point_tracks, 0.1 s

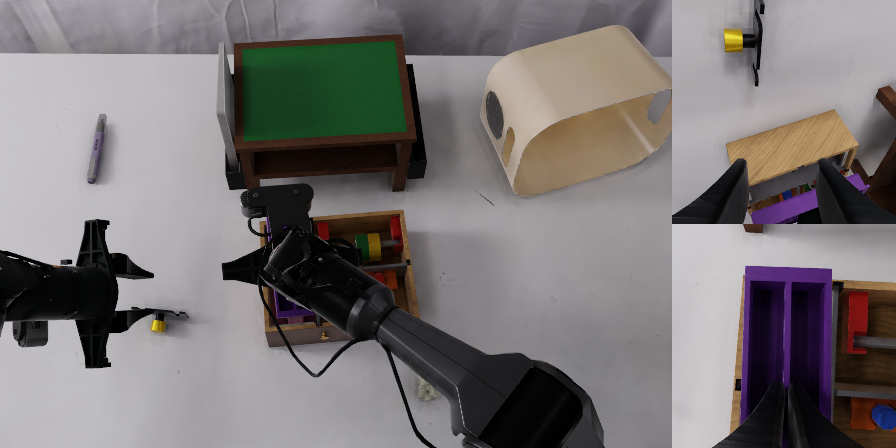R -59 48 939, -11 3 99, 99 -10 12, 3. L -236 84 889, 45 9 89, -4 -99 12, 36. Camera 972, 0 -45 -89
0: (295.2, 263.8, 0.820)
1: (280.7, 262.9, 0.938)
2: (298.7, 261.0, 0.941)
10: (61.8, 292.8, 0.782)
11: (139.4, 270.3, 0.892)
12: (139.9, 317.5, 0.885)

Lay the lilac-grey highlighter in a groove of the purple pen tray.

0: (288.4, 267.3, 0.836)
1: (283.0, 266.4, 0.955)
2: (298.5, 265.0, 0.956)
10: (50.6, 271.1, 0.804)
11: (123.1, 252.6, 0.917)
12: (114.9, 298.7, 0.914)
